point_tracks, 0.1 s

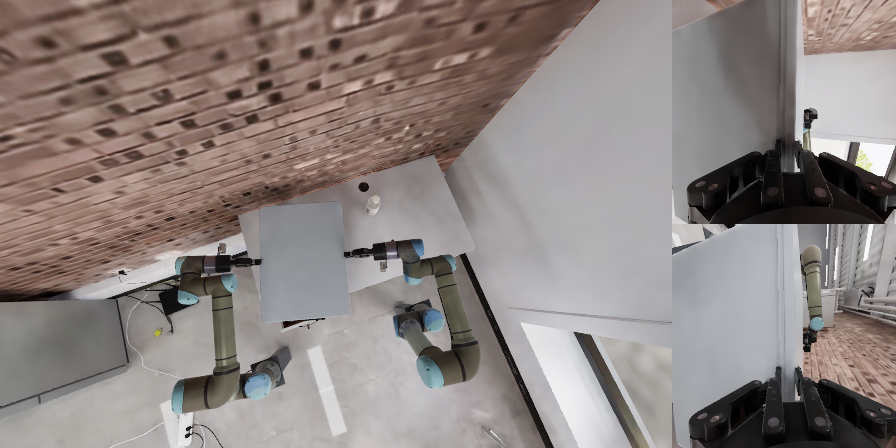R 50 135 1258, -98 11 19, -21 -22 -95, 21. L -339 167 1250, 97 -2 23, 21 -25 -94, 21. Camera 2309, 0 -23 -97
0: (374.7, 252.0, 1.235)
1: (348.2, 255.2, 1.278)
2: (346.6, 254.1, 1.238)
10: (229.6, 263.6, 1.223)
11: (258.4, 261.5, 1.230)
12: (258.8, 262.7, 1.269)

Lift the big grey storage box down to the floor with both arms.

0: (375.1, 258.5, 1.227)
1: (348.1, 260.3, 1.265)
2: (346.9, 259.6, 1.236)
10: (229.5, 263.9, 1.220)
11: (258.4, 263.2, 1.231)
12: (258.7, 263.9, 1.261)
